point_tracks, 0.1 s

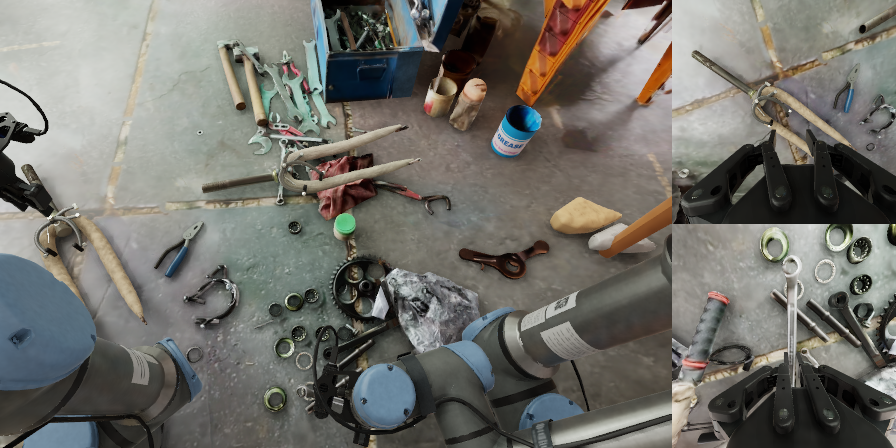R 55 365 769, -3 47 88, 24 -85 47, 13. L -612 -32 786, -3 48 88, 97 22 -8, 48. Camera 880, 4 -47 -88
0: (370.3, 403.8, 0.663)
1: (361.9, 416.5, 0.761)
2: (365.3, 398.8, 0.776)
10: (-8.7, 172.9, 0.681)
11: (50.6, 211.7, 0.784)
12: (20.2, 204.4, 0.789)

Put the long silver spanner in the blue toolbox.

0: (370.6, 402.7, 0.655)
1: (361.8, 411.8, 0.756)
2: (365.8, 401.6, 0.765)
10: (-8.7, 172.8, 0.681)
11: (50.6, 211.7, 0.784)
12: (20.2, 204.4, 0.789)
